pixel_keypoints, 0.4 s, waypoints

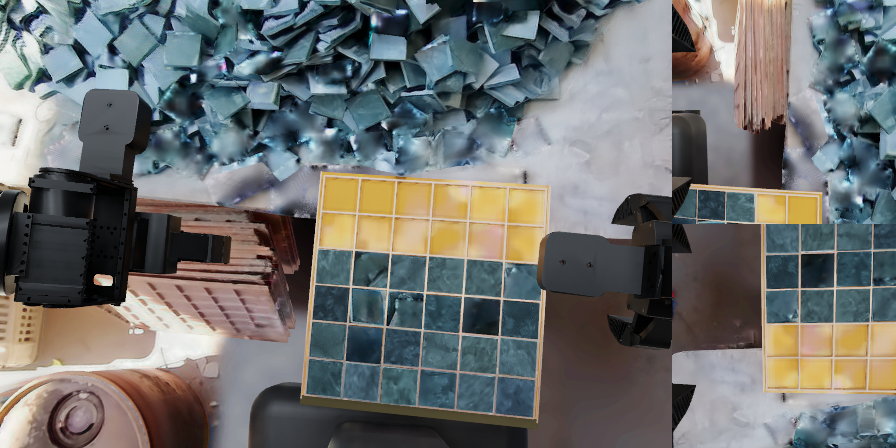R 303 50 604, 9 8 99, 9 -99 7, 94. L -175 25 632, 10 7 99, 99 7 -11, 94. Camera 770, -6 -23 -97

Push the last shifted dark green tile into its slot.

done
